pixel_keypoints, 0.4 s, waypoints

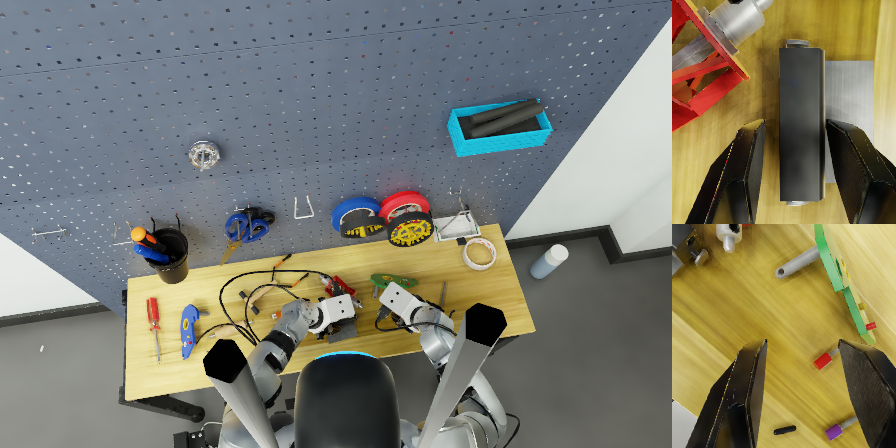R 144 186 1074, -29 -7 95, 59 -80 12, 40. L 0 228 1124, 47 24 85, 26 88 -39, 34. Camera 1128, 1 -43 -90

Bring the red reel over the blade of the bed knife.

R588643500557637500570608500 L468638476498659480493629477
